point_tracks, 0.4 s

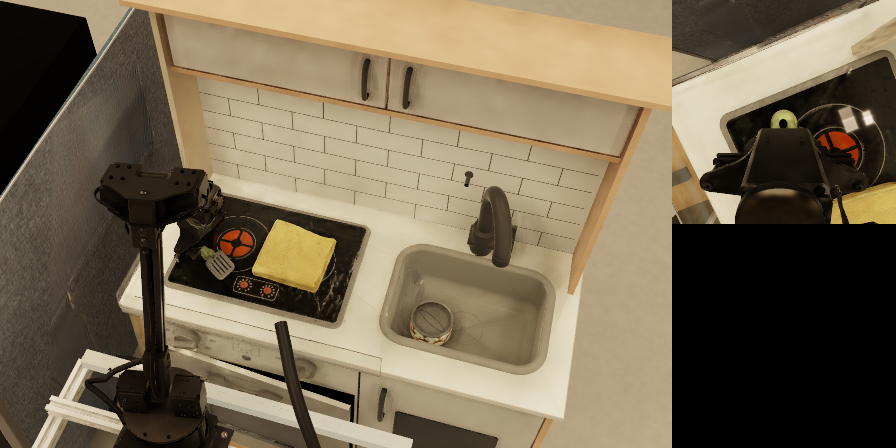R -207 36 1265, -17 49 86, 62 -62 48, 23. Camera 1066, 0 -60 -80
0: (201.8, 207.7, 1.163)
1: (189.1, 256.6, 1.255)
2: (208.9, 238.6, 1.276)

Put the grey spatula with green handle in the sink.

0: (267.9, 213.6, 1.129)
1: (256.2, 256.7, 1.229)
2: (265.8, 248.4, 1.238)
